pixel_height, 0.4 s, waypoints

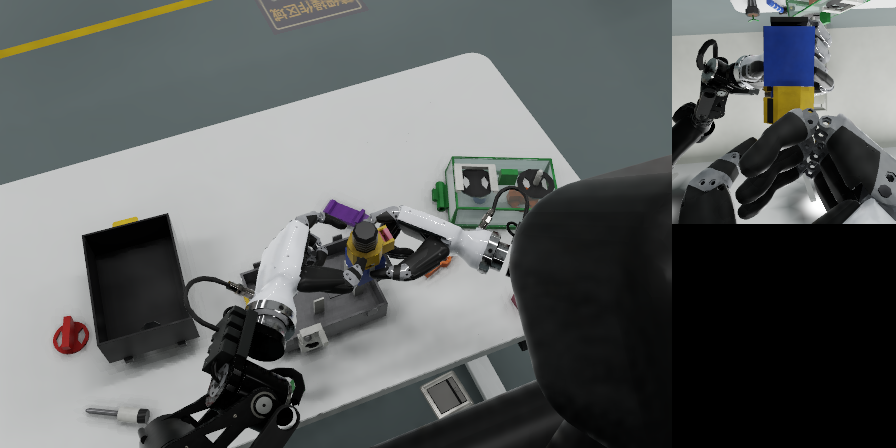R 41 768 464, -85 -25 -47, -44 -16 88, 40, tips -68 109 188, -75 172 205, -73 119 151, -92 124 140, -112 129 130. L 19 706 446, 89 14 43, -43 -6 90, 48, tips 48 106 185, 51 189 195, 53 126 143, 74 131 135, 94 134 126. Camera 968, 0 83 56, 100 0 0

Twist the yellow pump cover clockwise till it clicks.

R367259200500500500460t500499500i500500500 L364240261501500498506t500500500i500500500
